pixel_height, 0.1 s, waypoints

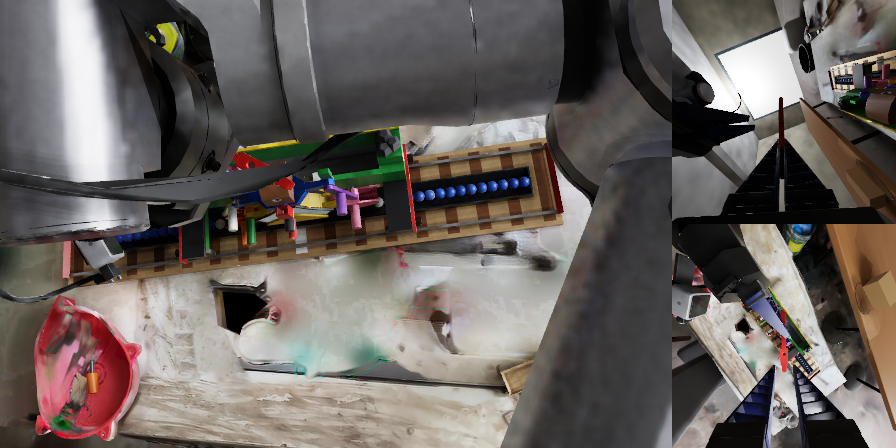R -178 496 205, -12 95 30, 50 -20 84, 27. L -212 541 238, 99 12 3, -12 95 30, 8. Camera 855, -16 95 27, 99 17 0

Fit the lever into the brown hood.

R232143369500500500540 L215147309508504505492
